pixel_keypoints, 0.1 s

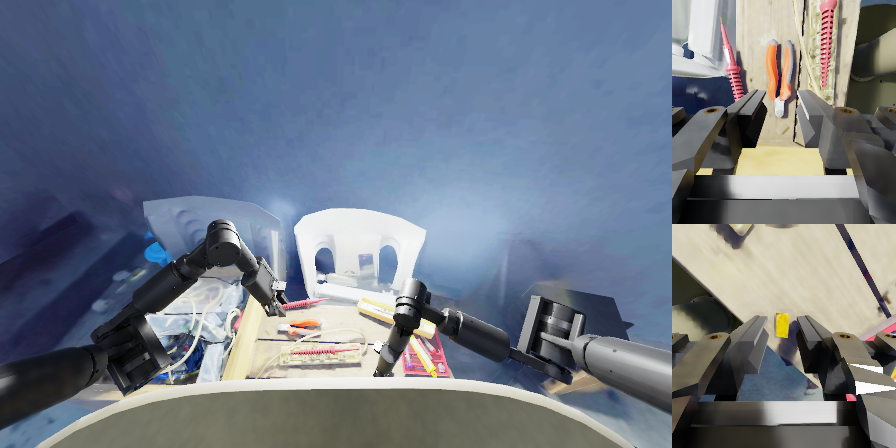R 157 471 687, 0 78 63, 70 -45 55, 27. L -173 270 694, 25 74 62, 1 64 -77, 29. Base. Camera 818, 0 -78 -63

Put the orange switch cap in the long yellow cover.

R554697502543730498554708506 L430593500446637495448612505 B500500500
